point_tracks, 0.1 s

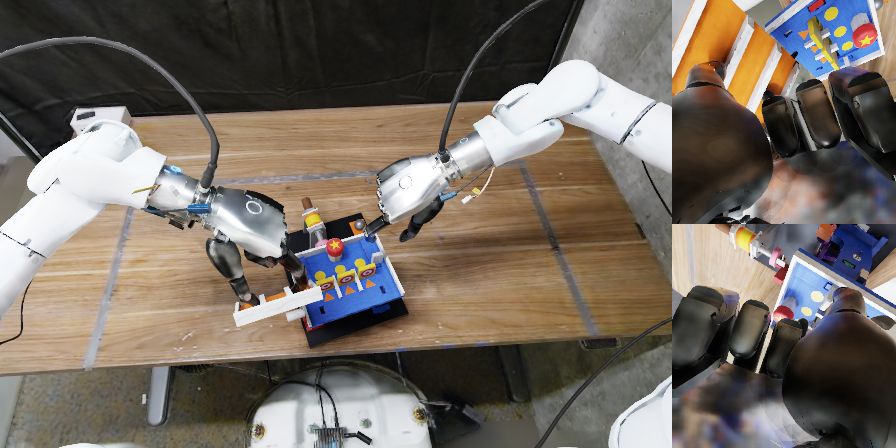R 94 22 759, -15 55 82, 99 2 17, 41, tips -21 -140 240, -20 -191 241, 3 -143 142, 23 -147 143, 40 -148 124. L -92 103 629, 12 80 58, 94 -28 20, 46, tips -47 140 234, -48 197 234, -19 151 138, 1 153 133, 18 163 120. Camera 875, 0 -55 -83
0: (408.0, 195.1, 0.660)
1: (371.8, 236.0, 0.754)
2: (405.2, 236.6, 0.764)
3: (-0.021, -0.140, 0.240)
4: (-0.020, -0.191, 0.241)
5: (0.003, -0.143, 0.142)
6: (0.023, -0.147, 0.143)
7: (0.040, -0.148, 0.124)
10: (254.9, 229.2, 0.558)
11: (294.8, 286.9, 0.635)
12: (251.6, 301.1, 0.622)
13: (-0.047, 0.140, 0.234)
14: (-0.048, 0.197, 0.234)
15: (-0.019, 0.151, 0.138)
16: (0.001, 0.153, 0.133)
17: (0.018, 0.163, 0.120)

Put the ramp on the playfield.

0: (415.1, 192.8, 0.673)
1: (375.5, 233.9, 0.762)
2: (409.8, 238.2, 0.771)
4: (-0.019, -0.191, 0.241)
10: (279.0, 216.2, 0.572)
11: (302.3, 283.0, 0.636)
12: (289.4, 287.1, 0.632)
13: (-0.047, 0.139, 0.234)
